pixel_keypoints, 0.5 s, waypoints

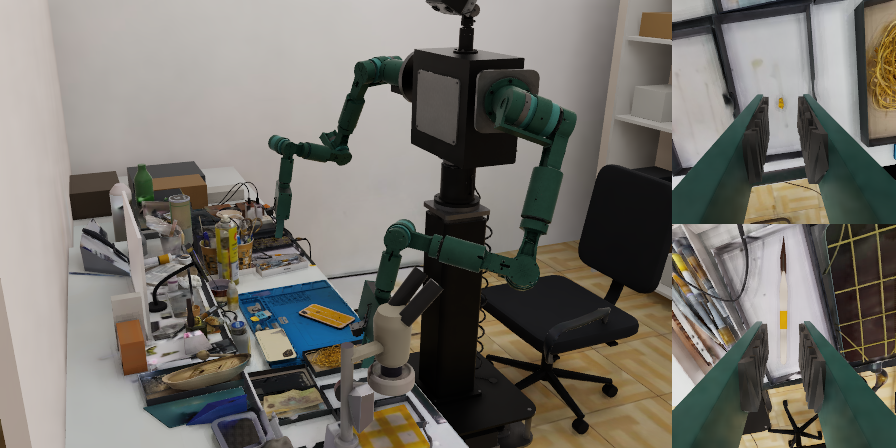R -197 29 2332, -14 94 32, -14 -34 93, 21. L 69 310 1553, -20 93 30, -19 -34 92, 20. Camera 915, 0 -94 -34

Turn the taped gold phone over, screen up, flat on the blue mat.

R447463500443515502443511498 L530609554519666560519683548
